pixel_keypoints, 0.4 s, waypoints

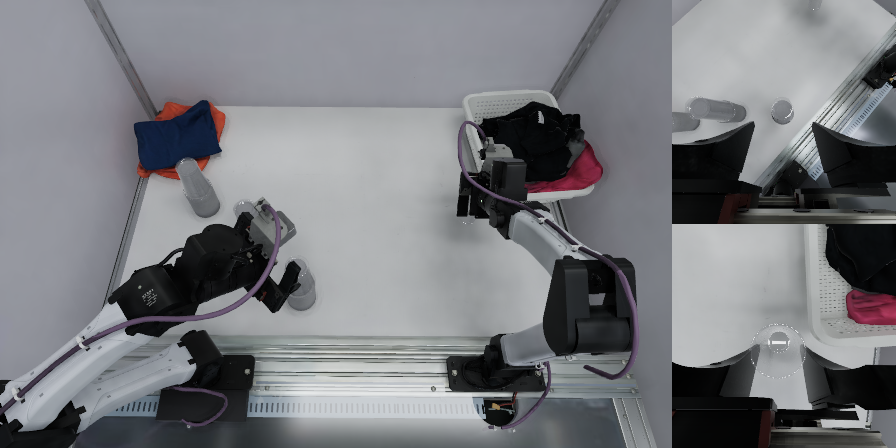R 334 -49 996, 0 -27 96, 100 0 0, 68. L -108 82 771, 61 -20 76, 66 66 -36, 89. Camera 951, 0 -48 -88

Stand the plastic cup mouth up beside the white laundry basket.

R657493506622473505656473505 L398595528464595528430540525
